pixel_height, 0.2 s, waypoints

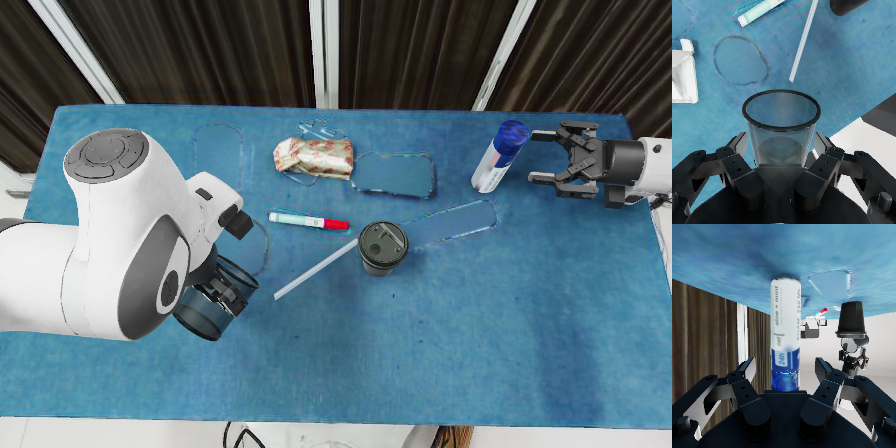R 347 720 430, -97 17 20, -20 0 -98, 74. L -175 677 181, 5 99 -9, 79 -9 -61, 83. Camera 845, 0 92 39, 100 0 0

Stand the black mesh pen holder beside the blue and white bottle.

R539156124500499499499 L240262190512505482460
